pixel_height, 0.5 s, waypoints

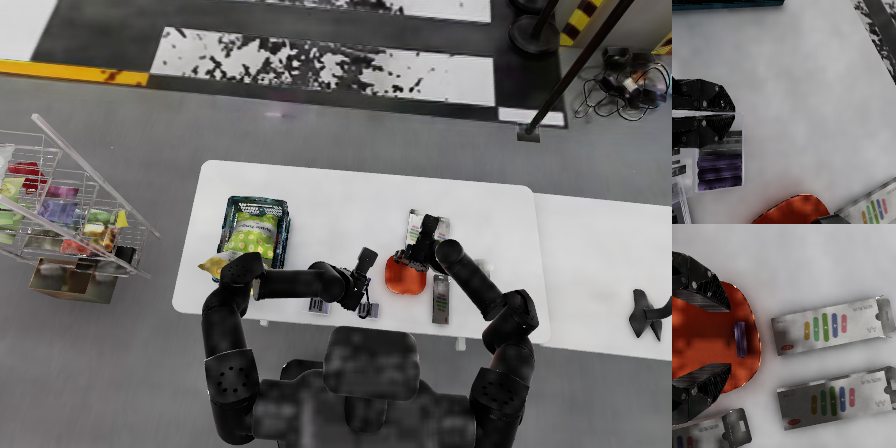R 270 1406 415, 1 99 10, 93 3 -38, 60. L 49 1378 375, -4 88 48, 88 26 -39, 2. Camera 1457, 1 93 37, 100 -1 0

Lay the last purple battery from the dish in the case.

R410263051501492496501 L346273079500500500498
